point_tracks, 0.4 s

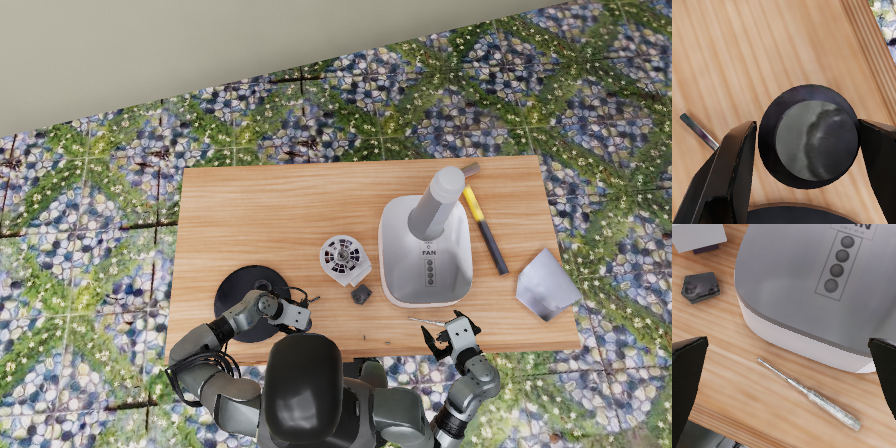R 248 232 964, -31 -49 81, 92 -37 13, 82. L -90 264 1083, 56 46 69, -32 89 -33, 50. Camera 1169, -1 -34 -94
0: (470.3, 360.6, 0.867)
1: (421.6, 330.6, 0.957)
2: (459.7, 313.3, 0.971)
10: (272.3, 308.8, 1.000)
11: (297.6, 336.0, 1.071)
12: (306.9, 310.5, 1.094)

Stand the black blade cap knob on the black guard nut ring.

0: (470.4, 360.6, 0.867)
1: (421.7, 330.6, 0.957)
2: (459.7, 313.3, 0.971)
10: (272.3, 306.9, 0.992)
11: (301.1, 326.6, 1.070)
12: (304.9, 316.3, 1.079)
